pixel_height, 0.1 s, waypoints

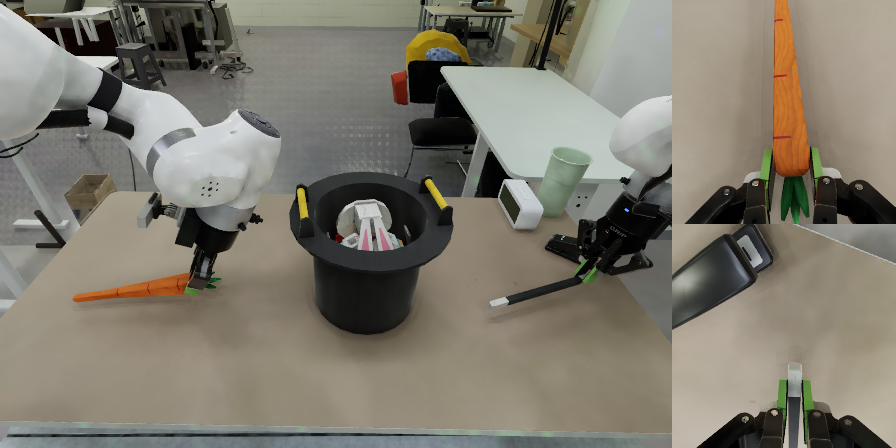R 480 505 492, -25 97 -8, 32 0 -95, 11. L -261 523 481, -45 89 -6, -15 -1 99, 30. Camera 562, 1 62 78, 100 -1 0

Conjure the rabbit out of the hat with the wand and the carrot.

R588273062499500500489 L192277052499500500470
